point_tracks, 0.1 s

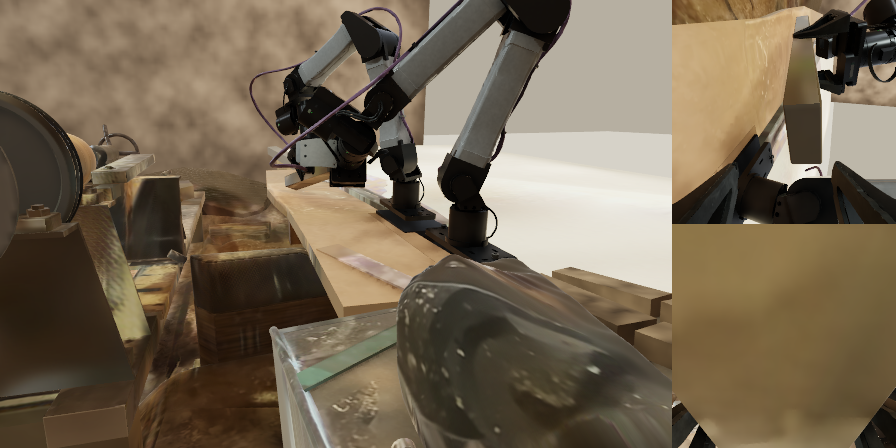R -50 -127 1098, 14 98 -15, 93 -8 35, 74. L 14 -118 876, -12 10 99, 0 -99 10, 57. Camera 263, -1 -97 -25
0: (310.7, 130.3, 1.115)
1: (299.0, 175.3, 1.081)
2: (333.9, 173.9, 1.114)
10: (352.0, 150.3, 0.757)
11: (342.8, 148.0, 0.880)
12: (343.1, 184.9, 0.872)

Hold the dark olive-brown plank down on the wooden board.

0: (310.9, 129.8, 1.114)
1: (307.1, 174.4, 1.086)
2: (326.9, 173.7, 1.105)
10: (363.2, 150.1, 0.728)
11: (362.8, 155.2, 0.853)
12: (360.0, 192.0, 0.837)
